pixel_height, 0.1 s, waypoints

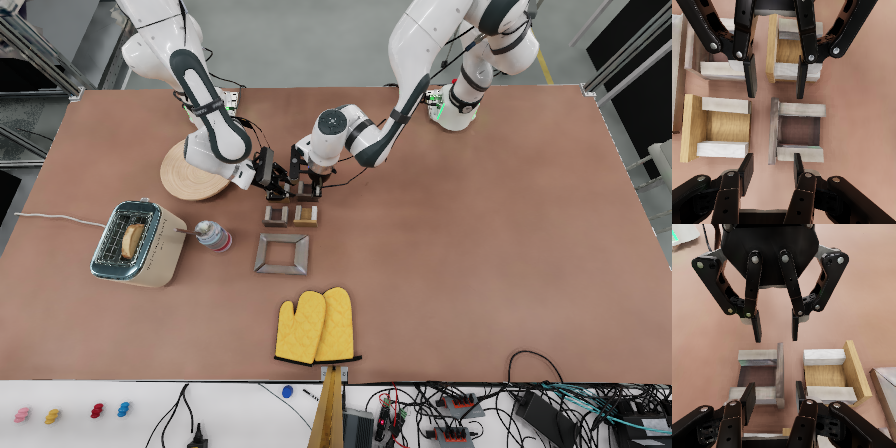R -167 845 450, 72 70 -2, -2 0 -100, 45. L -87 843 448, -21 98 1, 1 -1 100, 44. Camera 931, -1 94 35, 100 1 0

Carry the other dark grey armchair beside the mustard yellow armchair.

R293190086499499500499 L314190088499500501499
